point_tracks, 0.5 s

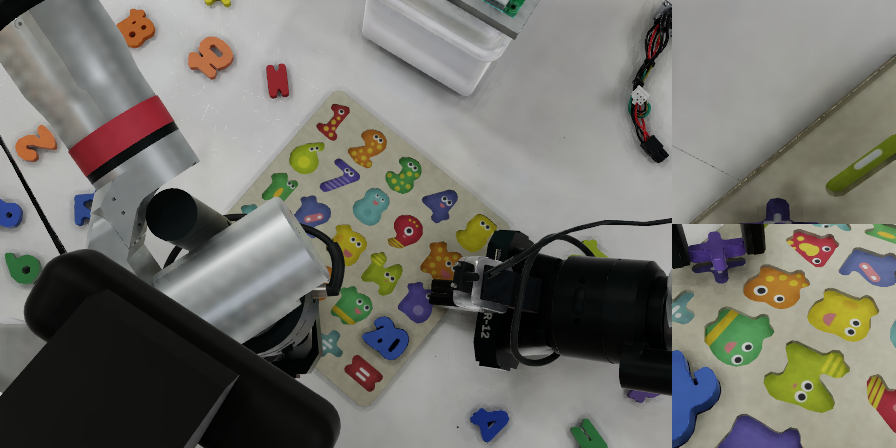R 106 67 807, -81 -4 58, 17 -97 17, 0. L -38 81 795, 14 17 98, -9 -98 18, 32. Camera 826, 0 -18 -98
0: (571.8, 307.4, 0.737)
1: (446.7, 305.2, 0.805)
2: (449.9, 284.4, 0.809)
10: (266.4, 301.1, 0.678)
11: (292.5, 283.5, 0.800)
12: (297.2, 339.2, 0.790)

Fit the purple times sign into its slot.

0: (571.6, 308.4, 0.739)
1: (447.4, 306.2, 0.808)
2: (450.6, 285.5, 0.811)
10: (266.6, 302.9, 0.684)
11: (292.4, 291.0, 0.805)
12: (296.2, 335.1, 0.798)
